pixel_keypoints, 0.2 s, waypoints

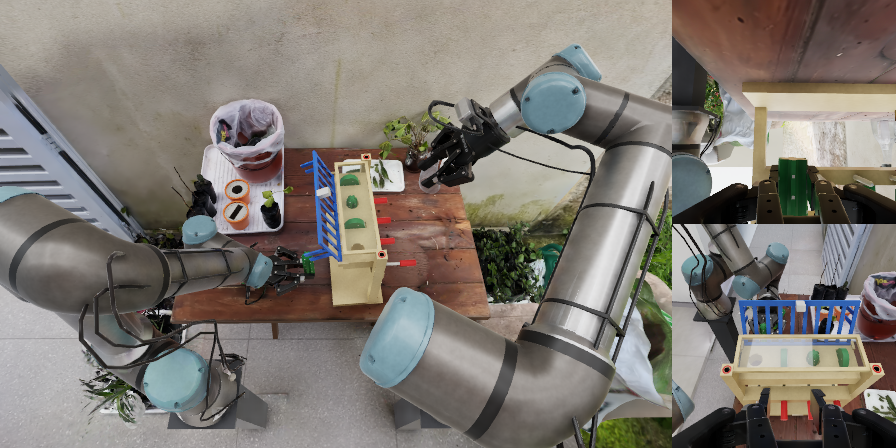R 187 -103 784, -61 45 66, -6 -85 52, 41. L -70 124 1004, 98 3 19, -7 -85 52, 27. Camera 1036, 0 -52 -85

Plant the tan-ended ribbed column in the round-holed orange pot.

R606319438564400446558363453 L413532434462524433463544436
